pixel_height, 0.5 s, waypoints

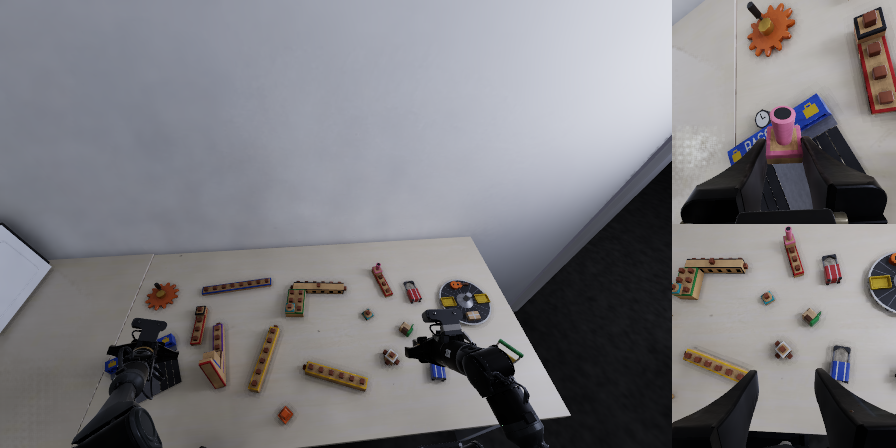R 239 702 271, -16 85 50, 99 12 11, 48. L -526 857 315, -43 75 50, 88 46 7, 31. Camera 971, 2 72 69, 100 -2 0

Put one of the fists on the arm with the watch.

R426344269500500500501 L188308094565512461488
